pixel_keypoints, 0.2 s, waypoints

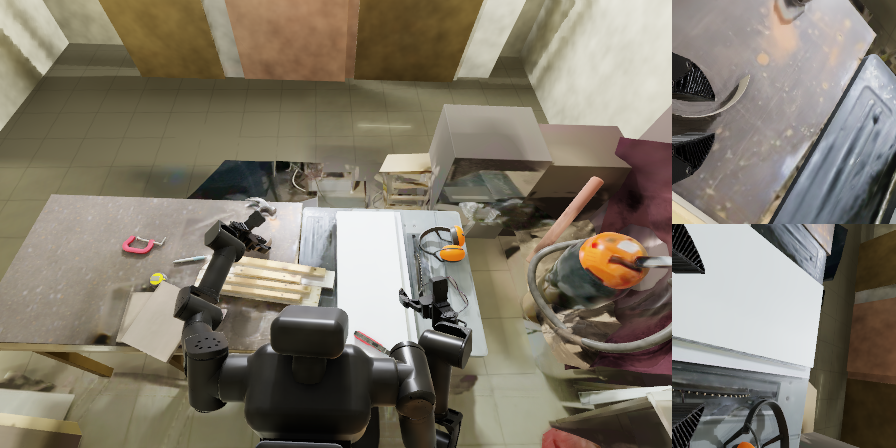R 280 218 1264, -21 -33 92, 97 -19 15, 105. L -302 93 1521, 39 24 89, 58 69 -44, 29. Camera 1357, 2 -55 -83

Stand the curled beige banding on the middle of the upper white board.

L413523500431535504429529496
